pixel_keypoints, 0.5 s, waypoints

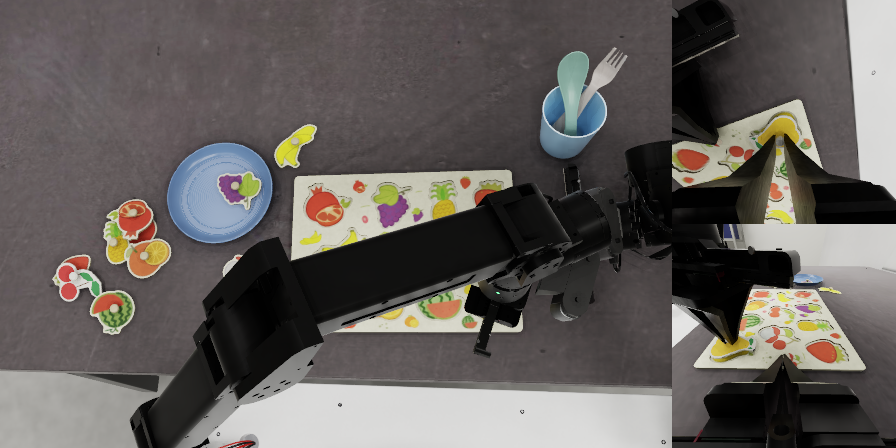R 229 22 848, -87 15 46, 1 -94 34, 0. L 191 87 811, 12 34 93, -36 89 -28, 11. Camera 842, -13 -33 -93

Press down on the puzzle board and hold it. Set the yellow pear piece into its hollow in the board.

R779507503681539508680517508 L670573504656624505660601501
